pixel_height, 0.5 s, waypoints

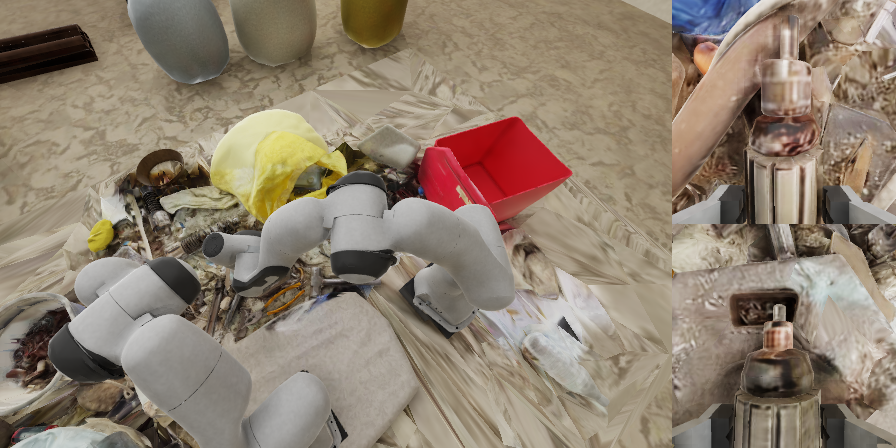R -304 956 311, 8 99 14, -86 0 51, 46. L -612 1020 164, 0 98 -21, 12 21 97, 40. Camera 1051, 0 90 44, 100 0 0

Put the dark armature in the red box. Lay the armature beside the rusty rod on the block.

R252263099500500500454 L166307032499500499460
